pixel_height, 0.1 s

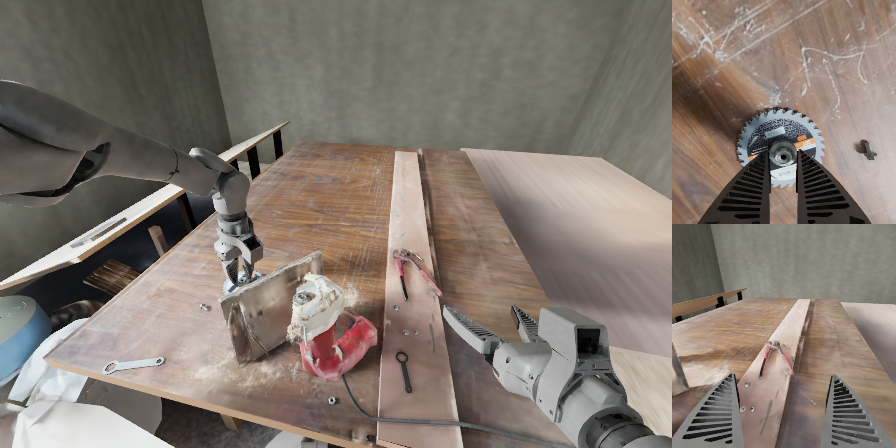R 271 414 337, -3 36 93, 100 3 2, 119. L -284 576 595, -13 99 11, -65 0 -76, 35. Base. Camera 604, 0 54 84, 100 0 0

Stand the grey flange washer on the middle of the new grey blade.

R481312190 L242278027500501500517 B500500500
